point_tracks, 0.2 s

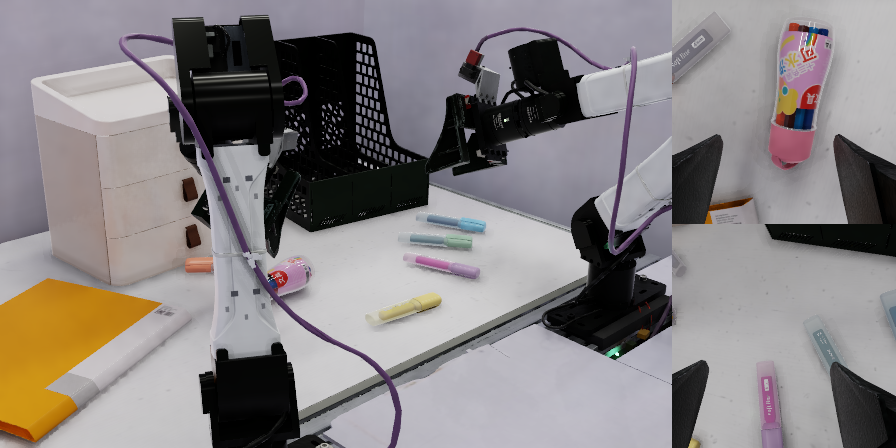R 167 -92 1385, -80 20 57, 58 -1 82, 82. L -116 20 1248, 35 49 80, 83 24 -51, 77. Camera 580, 0 -93 -37
0: (515.8, 145.1, 1.317)
1: (428.3, 162.6, 1.343)
2: (460.0, 165.8, 1.427)
10: (212.9, 193.8, 1.152)
11: (280.1, 247.1, 1.224)
12: (225.8, 229.6, 1.273)

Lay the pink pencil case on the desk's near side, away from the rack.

10: (218.3, 188.1, 1.161)
11: (287.3, 244.1, 1.223)
12: (237.5, 226.1, 1.279)
